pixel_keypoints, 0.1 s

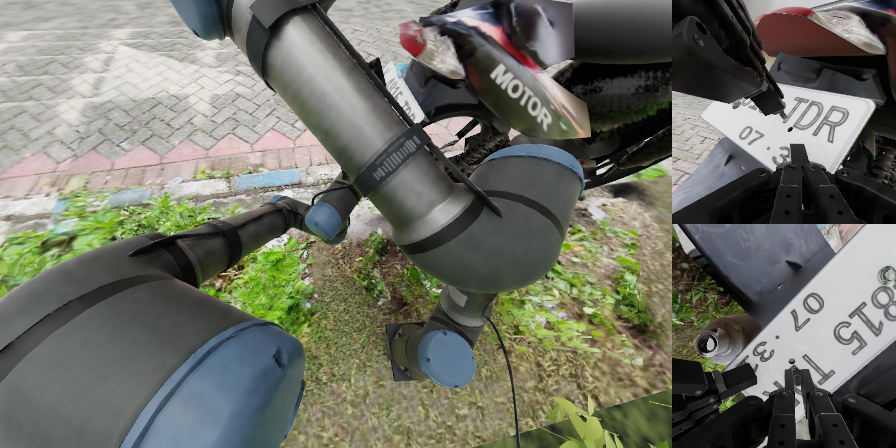R 124 -292 474, 77 19 61, 33 -94 -13, 9. L 137 -234 495, 54 -77 32, 82 41 -40, 0. Camera 944, 3 -49 -87

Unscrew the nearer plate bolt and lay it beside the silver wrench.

R514281505547334502549322505 L529413499556369497547366503
